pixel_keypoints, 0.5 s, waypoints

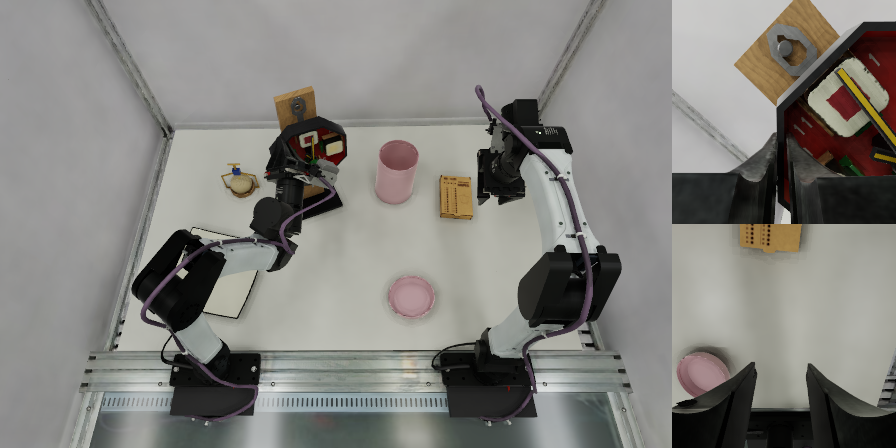R 342 -59 889, 5 15 99, 100 1 -5, 37. L -112 -172 853, 8 -99 11, 70 13 70, 5. Camera 970, -3 -49 -87

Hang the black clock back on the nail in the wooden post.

R674440500639460500668461500 L442472516451392515444388520
